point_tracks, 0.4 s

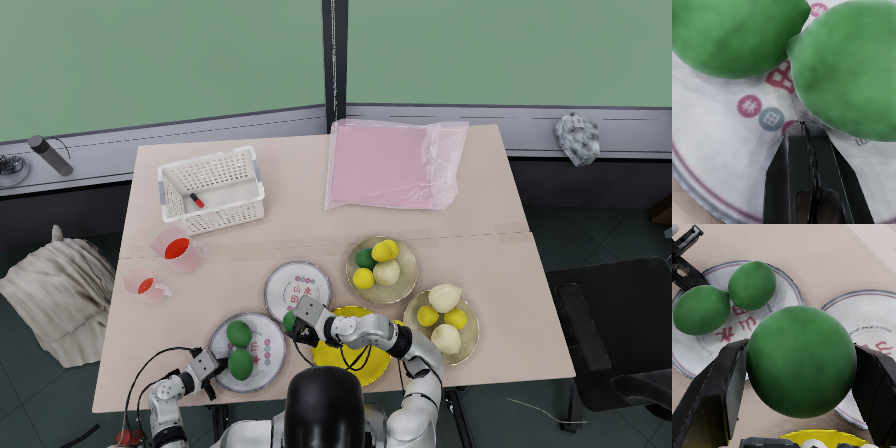R -96 225 963, -78 1 63, 40 -76 51, 57. L -270 344 1040, 63 -19 76, 61 72 -33, 0. Camera 1097, -1 -44 -90
0: (334.8, 328.9, 0.888)
1: (286.7, 336.4, 0.943)
2: (301.8, 307.0, 0.983)
10: (184.8, 384.5, 0.949)
11: (230.1, 364.8, 1.036)
12: (225.9, 358.2, 1.043)

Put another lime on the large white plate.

0: (296.6, 333.6, 0.941)
1: (258.2, 336.8, 1.009)
2: (269.9, 317.3, 1.037)
10: (185.5, 387.0, 0.953)
11: (230.4, 368.1, 1.042)
12: (226.2, 361.6, 1.049)
